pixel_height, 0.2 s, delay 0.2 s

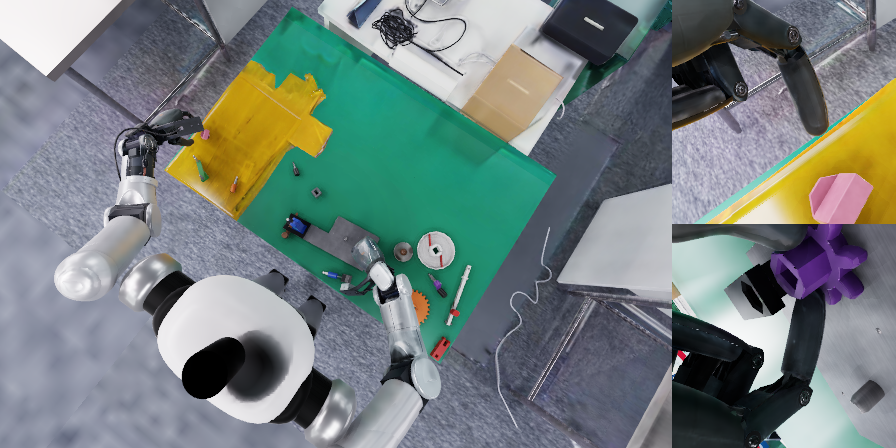R 100 1090 31, 25 94 23, -63 -2 78, 19, tips 70 131 57, 54 126 141, 33 96 74, 11 104 76, -12 113 68. L -485 1036 458, 38 92 -1, -20 8 -98, 53, tips 54 -120 102, 2 -148 153, -10 -96 73, -31 -98 75, -50 -97 68. Camera 1117, 1 99 13, 100 -1 0

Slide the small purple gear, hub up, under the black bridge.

R364255027500500500490t500500500i500500500 L193131081500500500504t500499499i500500500
